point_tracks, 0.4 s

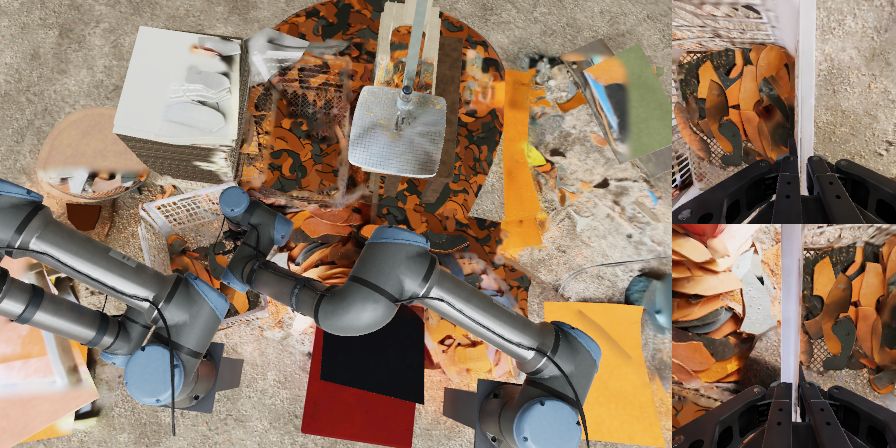R -268 47 1548, -4 35 94, -96 26 -14, 6. L -528 197 1501, 2 27 96, -96 28 -6, 6. Camera 1258, 0 -27 -96
0: (243.2, 225.6, 1.435)
1: (252.4, 238.1, 1.549)
2: (244.2, 240.3, 1.546)
10: (142.4, 284.1, 1.385)
11: (153.7, 291.7, 1.500)
12: (162.3, 289.2, 1.502)

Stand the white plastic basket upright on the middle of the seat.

0: (246.1, 220.2, 1.354)
1: (254.9, 234.2, 1.467)
2: (248.0, 235.5, 1.465)
10: (136.0, 274.9, 1.311)
11: (149.4, 283.3, 1.426)
12: (156.5, 281.8, 1.427)
